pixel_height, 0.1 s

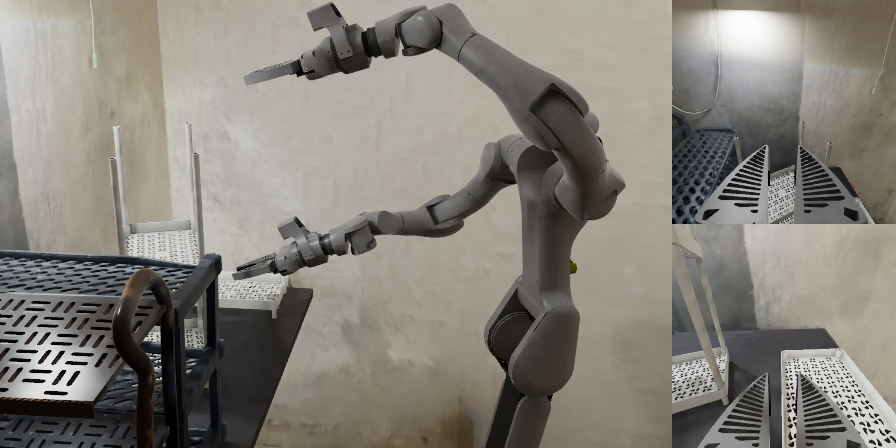R -251 838 1926, -92 37 12, 14 2 99, 35. L -163 273 1610, -93 31 21, 22 0 98, 35. Base. Camera 969, 0 34 94, 100 0 0

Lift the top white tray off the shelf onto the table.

R241273129500500500501 L255077696500500500501 B500500500
